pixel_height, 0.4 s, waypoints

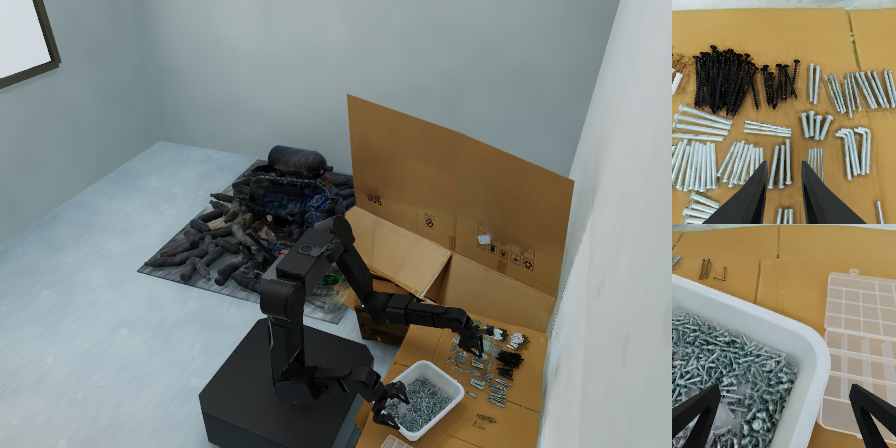R 214 1442 1028, 71 63 -30, -41 3 -91, 99. L 541 1467 1310, 56 79 -26, -42 0 -91, 26. Camera 1546, 0 56 83, 100 0 0

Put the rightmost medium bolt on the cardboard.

L481362046503501507501
